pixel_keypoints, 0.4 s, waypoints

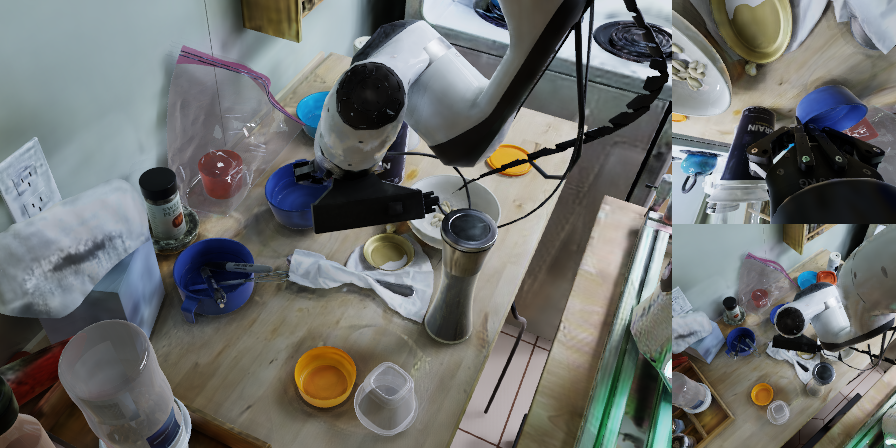R -4 -65 981, -12 18 98, -98 14 -14, 5. Camera 713, 1 -70 -71

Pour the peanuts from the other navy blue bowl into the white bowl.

R506415516503443514490446515
